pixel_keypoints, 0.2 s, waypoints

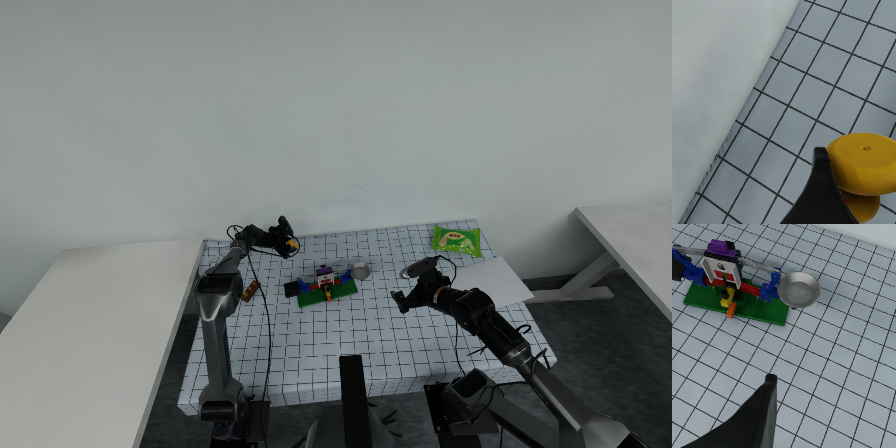R 197 169 722, -28 4 96, 89 -36 28, 91. L -179 81 1068, 48 20 85, 50 74 -46, 46. Camera 984, -3 -66 -75

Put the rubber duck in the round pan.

R602609500555608499590580502 L445511469468521482466515462
